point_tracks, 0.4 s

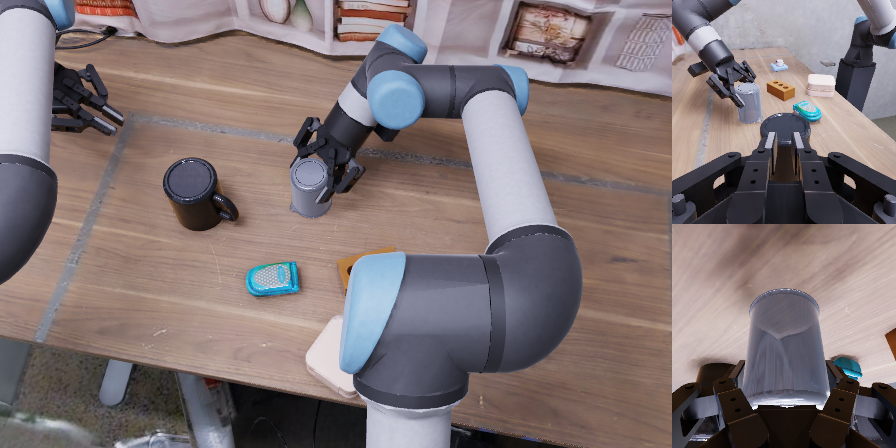R -46 -72 1122, -52 70 49, 61 70 -36, 65. L -365 -165 1040, 84 52 13, -44 80 -40, 15. Camera 1045, 0 -45 -90
0: (346.1, 129.0, 1.064)
1: (295.1, 166.3, 1.137)
2: (324.3, 199.5, 1.107)
10: (41.6, 80.0, 1.025)
11: (102.6, 129.3, 1.033)
12: (115.1, 113.3, 1.047)

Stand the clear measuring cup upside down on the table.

0: (346.0, 129.5, 1.065)
1: (291.7, 162.9, 1.142)
2: (327.9, 204.0, 1.104)
10: (41.5, 80.1, 1.025)
11: (102.6, 129.3, 1.033)
12: (115.1, 113.3, 1.047)
